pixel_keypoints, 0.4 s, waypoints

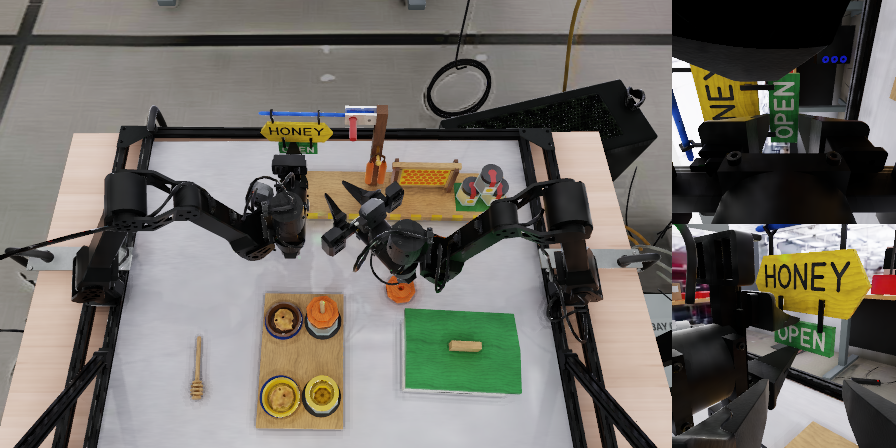R 3 -59 964, -64 -70 32, 77 -57 27, 39. L -82 -142 1007, 0 -90 43, -2 43 90, 29. Camera 1000, 1 -43 -90

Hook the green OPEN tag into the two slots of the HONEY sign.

R544520500489467499515439501 L456476505459405501458387507
